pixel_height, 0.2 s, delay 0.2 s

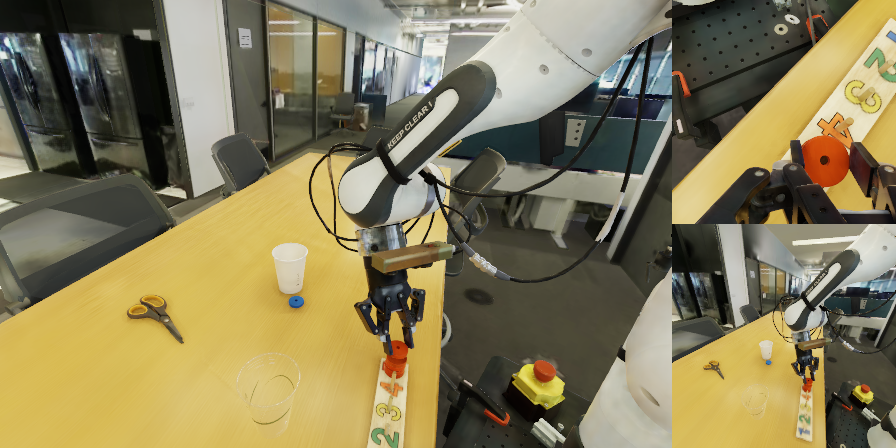R 132 455 442, 20 86 -46, -92 0 -39, 37. Camera 532, 2 44 90, 100 -4 0

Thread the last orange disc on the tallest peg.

R398346073500500500464
